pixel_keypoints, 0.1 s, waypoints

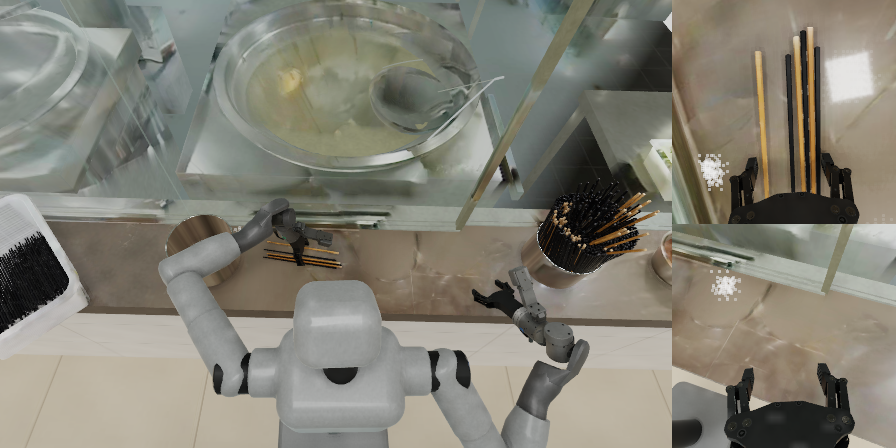R 442 188 1091, -29 -35 89, 93 -32 18, 72. L -113 105 1330, 22 49 84, -14 87 -47, 72. Camera 1202, 2 -53 -85

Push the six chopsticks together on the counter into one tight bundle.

L459515507465558502471525506
